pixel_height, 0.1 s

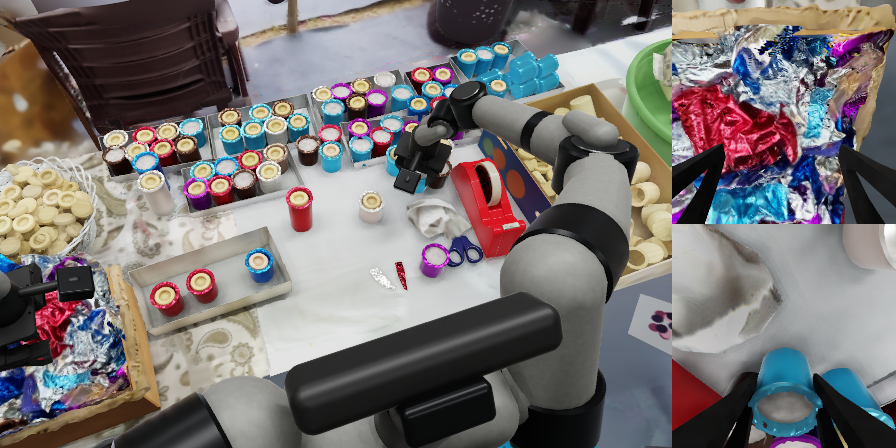R 173 856 648, 0 100 -1, -90 0 43, 43. L -421 692 248, 1 100 0, 38 0 -93, 88. Camera 900, 0 85 53, 100 0 0

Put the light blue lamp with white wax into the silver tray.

R418176047500501500494 L041331208500500500502
